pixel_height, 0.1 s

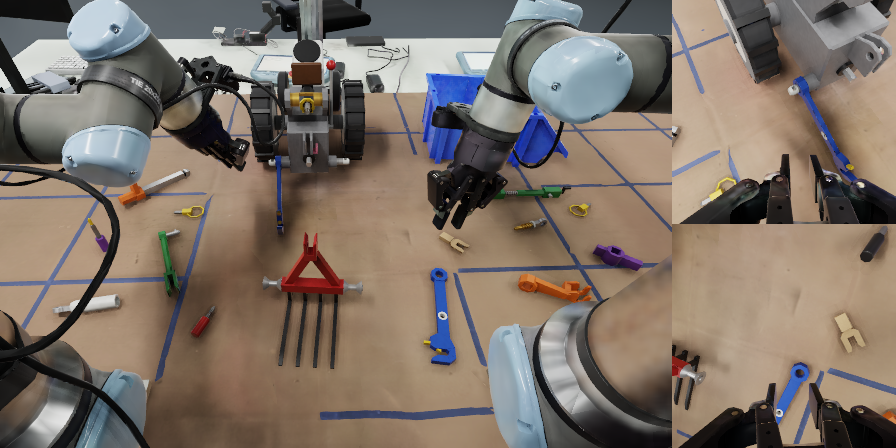R 191 443 463, -20 97 -12, 93 23 30, 34. L -179 417 584, 23 87 45, 91 -2 -42, 20. Camera 562, 1 70 71, 100 -1 0

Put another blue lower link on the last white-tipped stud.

R448254084480539475499 L191154188504547495499
